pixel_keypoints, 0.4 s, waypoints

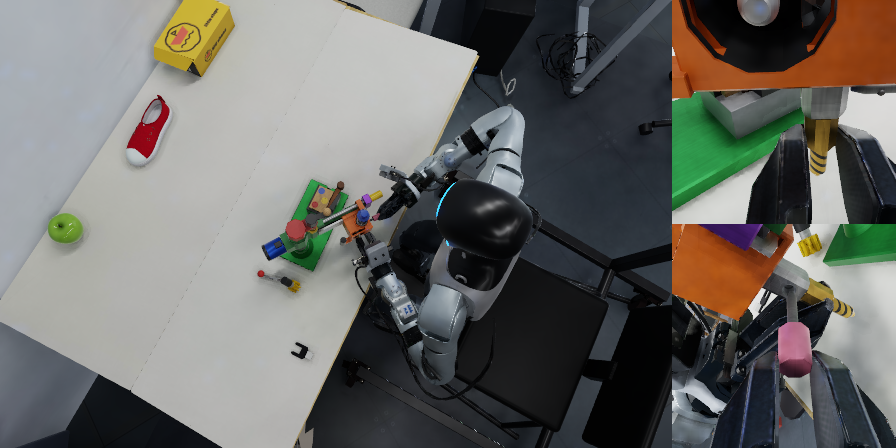R 110 -20 1109, -74 67 -2, -25 -25 94, 12. L 59 16 1121, -44 -84 31, 90 -42 13, 13. Camera 1159, 0 -24 -97

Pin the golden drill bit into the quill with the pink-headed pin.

R576442499542492503539489493 L546573500527507499520512501
